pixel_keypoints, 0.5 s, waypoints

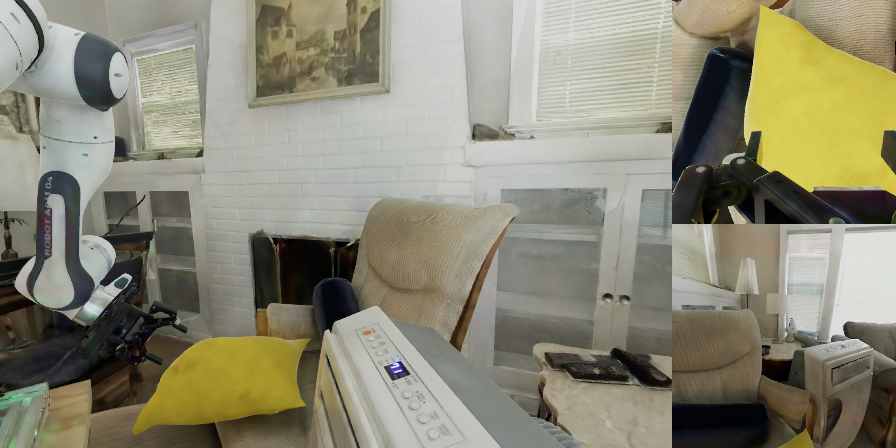R -392 299 851, 71 59 39, -59 80 -12, 88. Camera 532, -1 -99 -14

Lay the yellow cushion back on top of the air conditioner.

R243746483309731498284797494
